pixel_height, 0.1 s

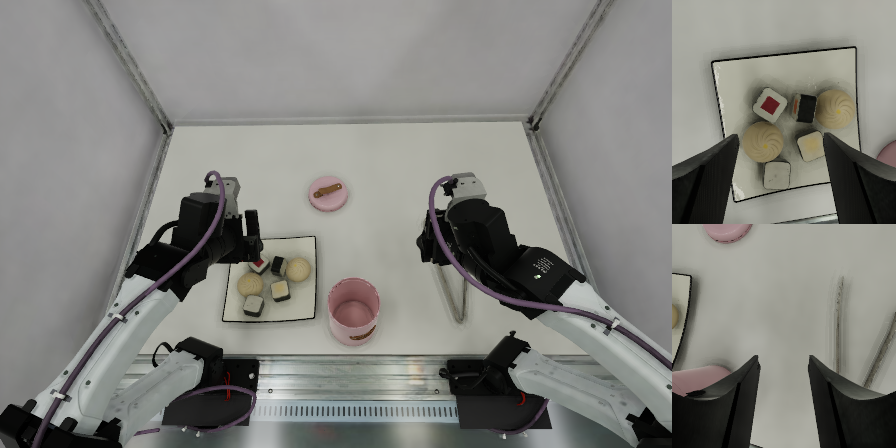R 166 632 328, -27 57 78, 96 14 23, 36. L -214 677 343, 15 73 66, 99 -13 -8, 67. Camera 846, -2 87 50, 100 3 0

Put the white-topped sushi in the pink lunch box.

R419246217503493497499 L243264142490505510501
